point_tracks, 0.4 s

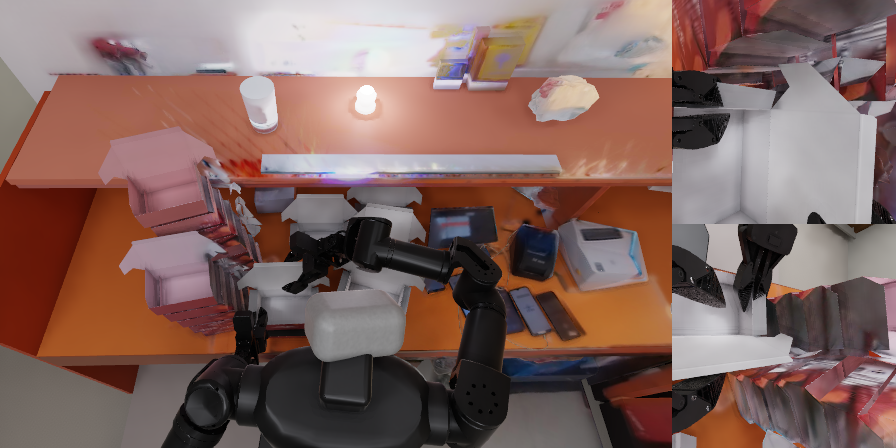R -156 158 1190, -71 38 59, -3 -86 52, 70. L -242 272 1250, -2 -41 91, 100 -4 0, 4. Camera 1321, 2 -52 -85
0: (311.0, 263.9, 1.120)
1: (283.4, 290.9, 1.167)
2: (284.4, 263.3, 1.213)
10: (252.6, 335.9, 1.141)
11: (262.9, 310.3, 1.250)
12: (255.2, 310.6, 1.250)

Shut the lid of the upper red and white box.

0: (311.2, 272.1, 1.102)
1: (283.1, 299.5, 1.149)
2: (284.1, 271.0, 1.196)
10: (252.6, 336.0, 1.141)
11: (262.3, 310.3, 1.250)
12: (255.9, 310.6, 1.250)
